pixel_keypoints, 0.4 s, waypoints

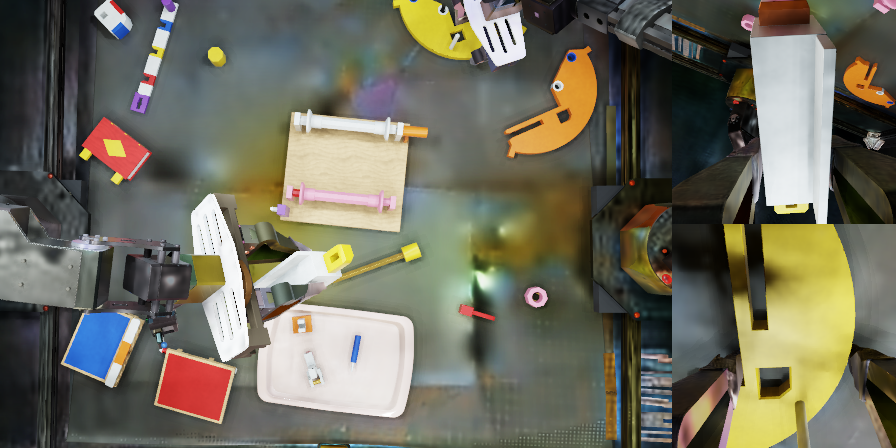R 201 -277 845, 1 4 100, 31 95 -5, 55. L -27 50 572, 71 6 70, -29 -88 37, 27. Camera 846, -1 -4 -100

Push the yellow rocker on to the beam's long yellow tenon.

R655168481630205483637237485 L372573500471559491476586508
